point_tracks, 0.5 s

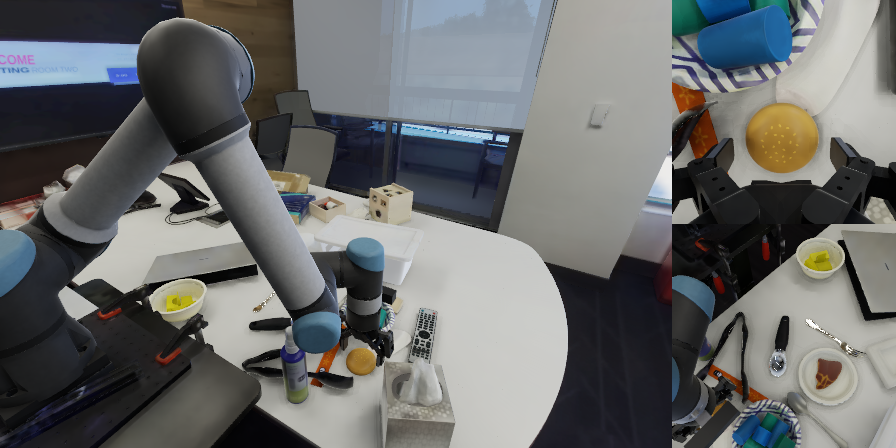R 61 310 769, 0 89 46, 86 23 -46, 85. Camera 658, -1 -89 -46
0: (363.3, 315.7, 0.714)
1: (342.4, 345.2, 0.793)
2: (381.8, 363.5, 0.745)

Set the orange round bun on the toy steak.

0: (363.0, 318.4, 0.719)
1: (342.4, 347.4, 0.798)
2: (381.7, 365.7, 0.750)
